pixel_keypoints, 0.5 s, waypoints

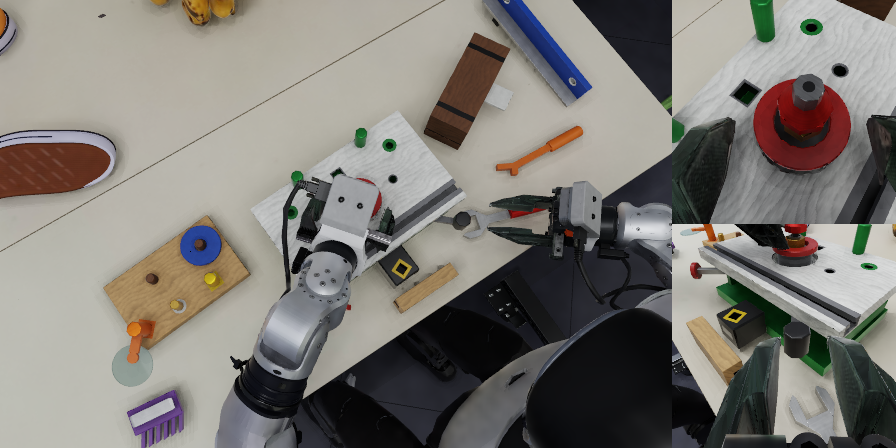R 203 -8 698, -96 -9 28, 16 -96 25, 27. L 26 -27 694, 26 -59 77, 95 32 -7, 71. Camera 771, 1 -25 -97

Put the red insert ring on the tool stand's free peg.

R764502498659520499662462501 L498557515558485512486449512
